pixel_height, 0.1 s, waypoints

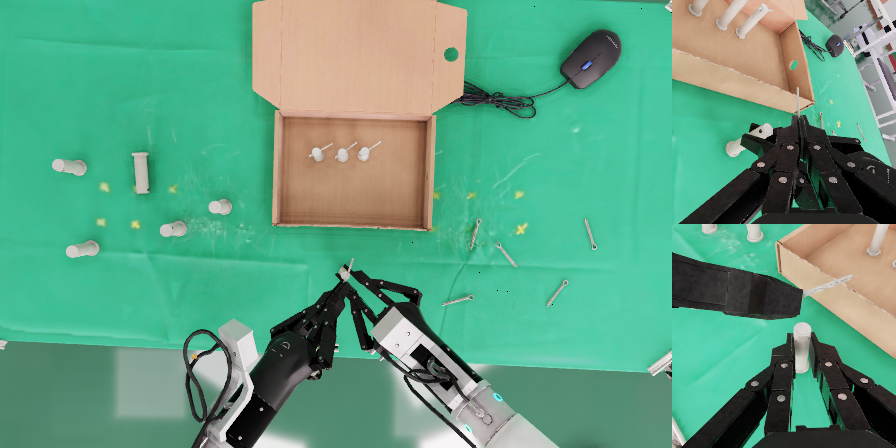R 4 828 -112, -63 53 56, 68 3 73, 13. L -3 766 -124, 58 38 72, 68 -71 -18, 2. Camera 871, -1 100 -4, 100 1 0

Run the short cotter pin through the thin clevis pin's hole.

R349270046504479499487 L342290104500500499498
